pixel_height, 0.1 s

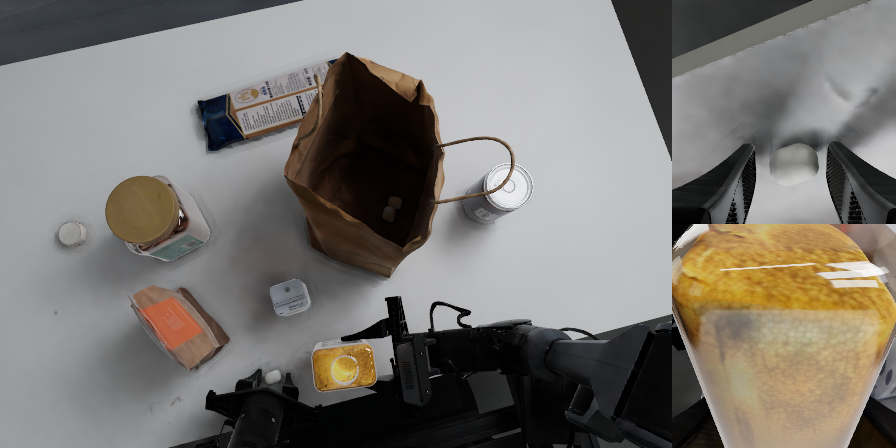R 37 705 -79, -91 39 -11, -12 0 99, 53. L -87 775 -120, 5 93 37, -99 0 13, 39. Camera 791, 2 99 17, 100 -2 0

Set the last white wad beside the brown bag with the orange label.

R353360093500500504487 L273382016500500500501
